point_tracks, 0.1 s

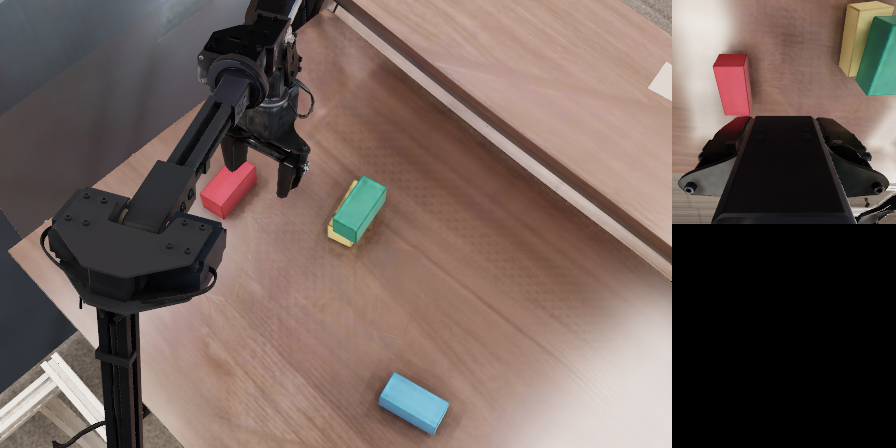R -73 -53 856, -10 69 72, 84 45 -31, 51. Camera 829, 0 -45 -89
0: (266.8, 71.6, 0.769)
1: (233.0, 155.2, 0.867)
2: (291.3, 185.8, 0.845)

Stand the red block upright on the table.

0: (269.0, 62.5, 0.798)
1: (220.8, 149.8, 0.883)
2: (277.5, 181.8, 0.863)
